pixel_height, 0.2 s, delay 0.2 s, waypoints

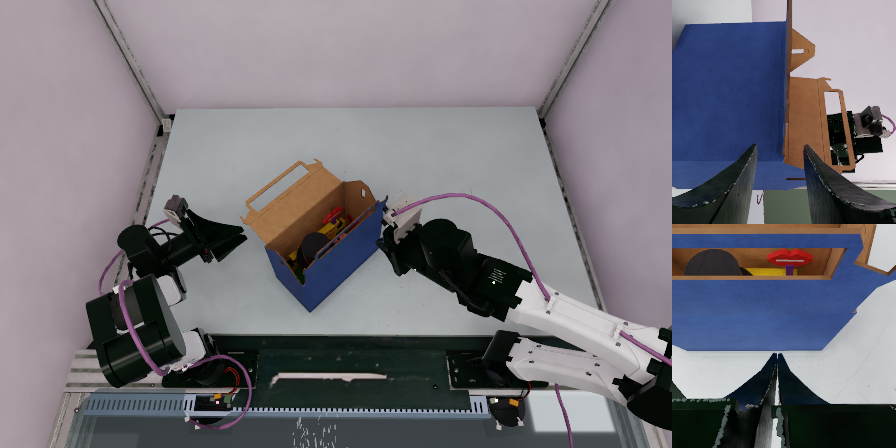R 68 730 369, -64 38 66, 72 0 70, 0. L -230 769 416, 80 3 60, 6 -100 -3, 35. Camera 941, -2 87 49, 100 3 0

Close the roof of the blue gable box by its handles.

R380242214500501502500 L237232176503502502499
